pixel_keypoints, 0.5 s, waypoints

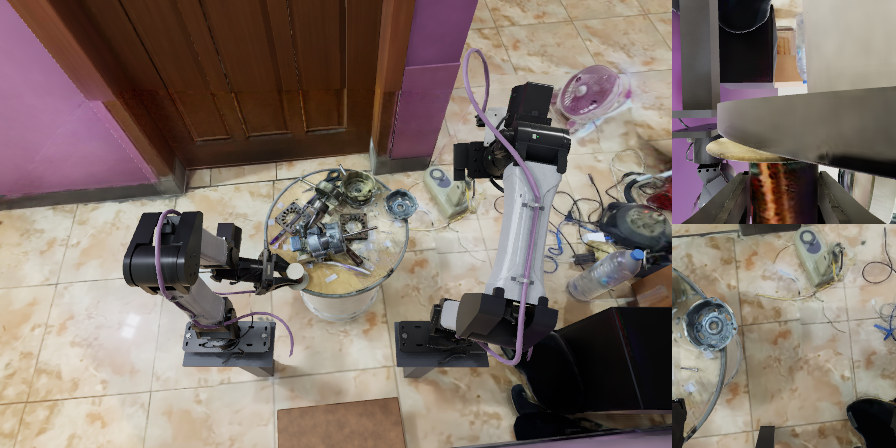R 291 -117 779, 5 -5 100, 100 -1 -5, 90. L -104 130 980, 91 17 37, -1 -90 44, 28. Camera 968, -2 -45 -89

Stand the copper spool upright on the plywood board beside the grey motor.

R668401500 L414568503462571494461582506
